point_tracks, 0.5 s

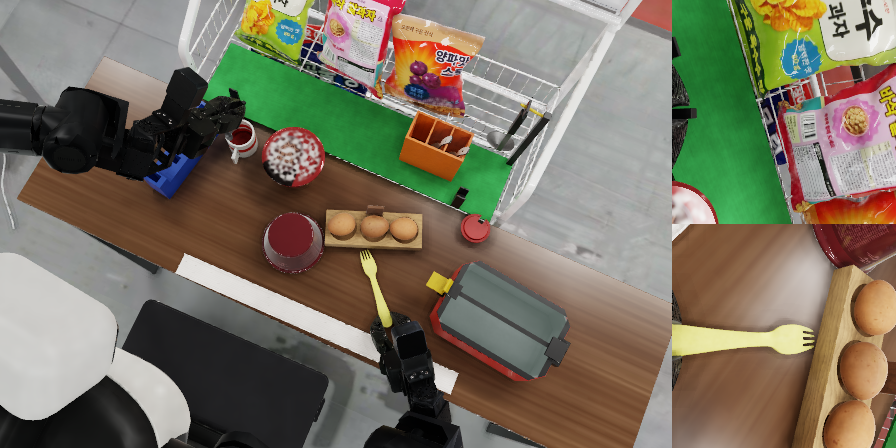R 96 181 1212, -20 -46 86, 96 -28 7, 21. L -178 -213 1162, 46 -41 79, 75 65 -11, 6. Camera 1249, 0 -24 -97
0: (404.8, 359.8, 1.108)
1: (376.0, 322.0, 1.210)
2: (396.3, 315.8, 1.213)
10: (196.9, 126.3, 1.068)
11: (244.1, 112.0, 1.160)
12: (233.4, 103.0, 1.163)

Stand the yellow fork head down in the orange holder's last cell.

0: (404.8, 359.8, 1.108)
1: (379.4, 321.0, 1.211)
2: (393.0, 316.8, 1.213)
10: (200.6, 122.3, 1.073)
11: (246.7, 105.9, 1.164)
12: (238.5, 99.5, 1.167)
